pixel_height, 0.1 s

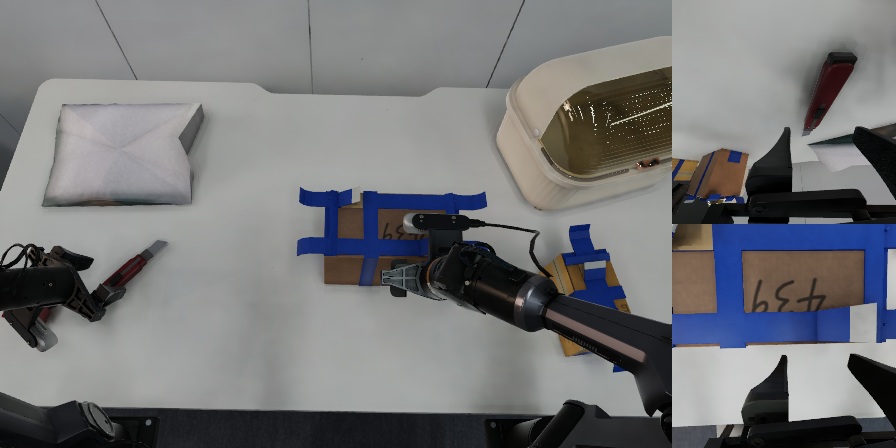R 159 721 249, 1 95 30, 100 0 -3, 81. L -392 783 268, 32 87 38, -77 0 64, 79. Camera 845, 1 90 43, 100 -2 0

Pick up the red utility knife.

R428279125500500500499 L101280055500499500499
